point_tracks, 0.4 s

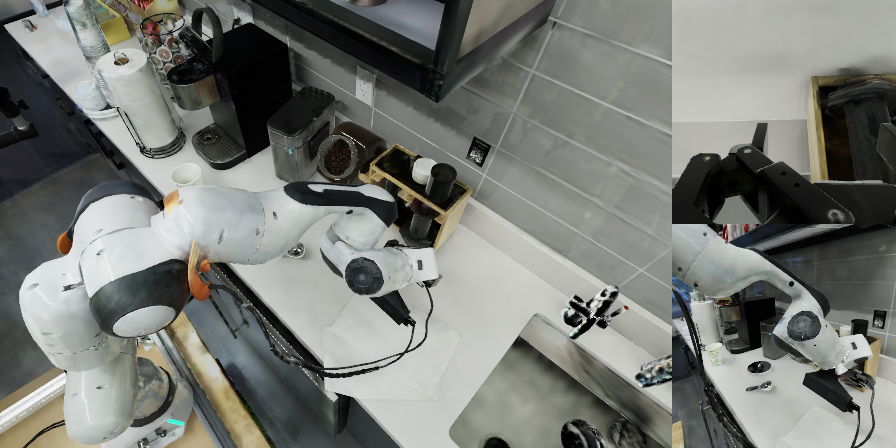R 214 92 960, 49 0 87, -70 -60 39, 81. Camera 956, 0 -58 -81
0: (405.1, 264.5, 0.855)
1: (436.9, 273.1, 0.940)
2: (405.5, 247.9, 0.979)

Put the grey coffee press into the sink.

0: (395.6, 246.9, 0.875)
1: (428.3, 254.3, 0.958)
2: (398.3, 232.2, 0.997)
